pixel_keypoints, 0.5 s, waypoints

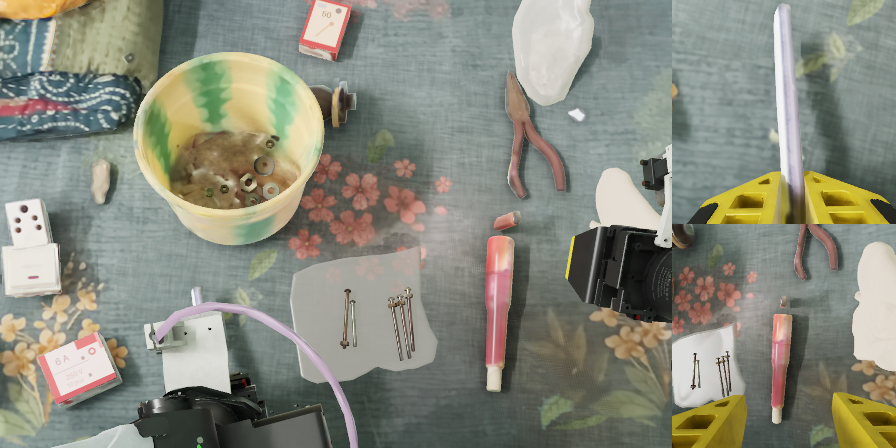R 230 30 713, -26 -15 95, 96 10 27, 45. L -115 153 792, -10 -20 98, 98 -18 6, 10. Camera 850, 7 -35 -93

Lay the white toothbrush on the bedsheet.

R864601500739548499810559501 L371838531389742525362751525
